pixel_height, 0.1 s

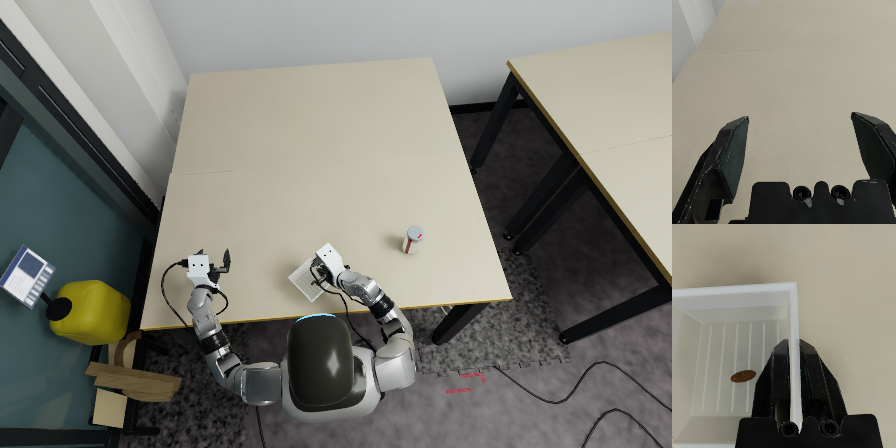R -76 1038 446, -61 59 53, 71 10 70, 5. L -378 950 463, -1 16 99, 100 -2 1, 71. Camera 1099, -2 86 50, 100 2 0

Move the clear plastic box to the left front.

R308269058501489500495 L214252149500500500502
